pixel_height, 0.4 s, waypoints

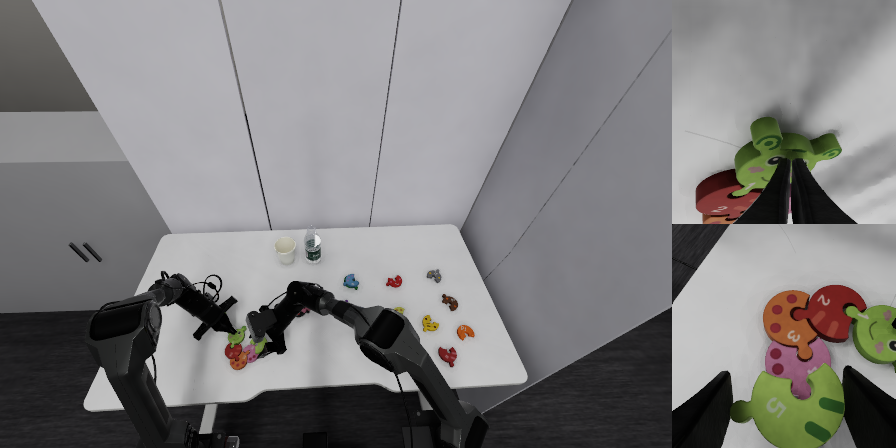R -209 822 314, -59 73 -34, -50 -1 87, 59. L -303 854 369, 52 84 -16, 66 -27 71, 0. Camera 880, 1 72 69, 100 -1 0

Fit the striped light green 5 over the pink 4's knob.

R259344048499500500489 L232331023501500501500
